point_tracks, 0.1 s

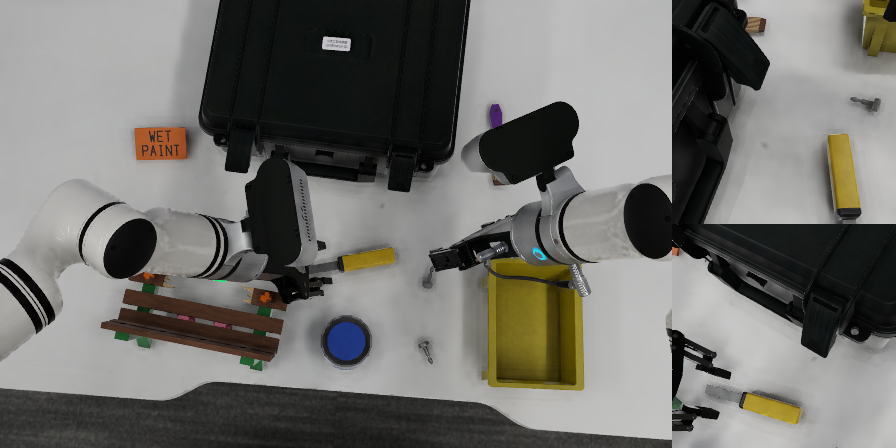R 136 20 882, -31 9 95, 86 -40 32, 61. L -23 44 950, 49 12 86, 18 96 -23, 36. Camera 975, 0 -23 -97
0: (529.1, 235.2, 0.769)
1: (435.6, 259.9, 0.869)
2: (499.6, 228.1, 0.895)
10: (253.9, 254.7, 0.847)
11: (320.1, 288.4, 0.944)
12: (311.4, 239.7, 0.957)

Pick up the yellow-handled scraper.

10: (257.6, 253.5, 0.849)
11: (323.3, 287.3, 0.946)
12: (314.5, 238.6, 0.959)
